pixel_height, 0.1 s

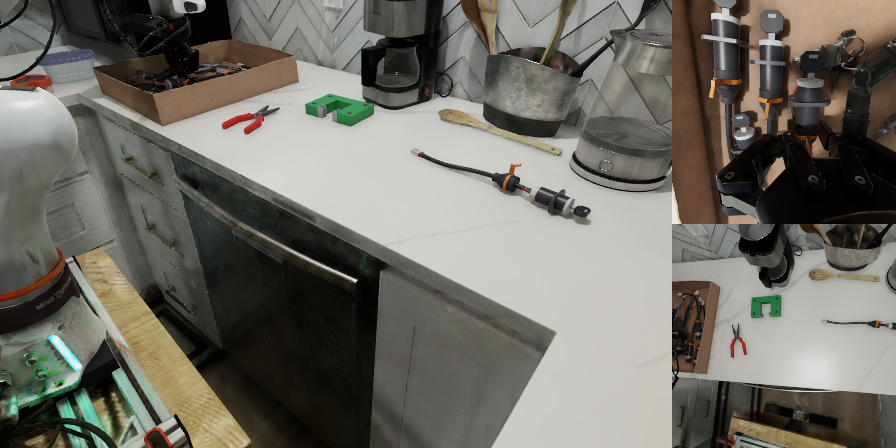R -415 352 1180, 1 100 0, -78 1 63, 31. Camera 392, -1 58 81, 100 2 0

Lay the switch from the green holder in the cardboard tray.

R186080041500500500469
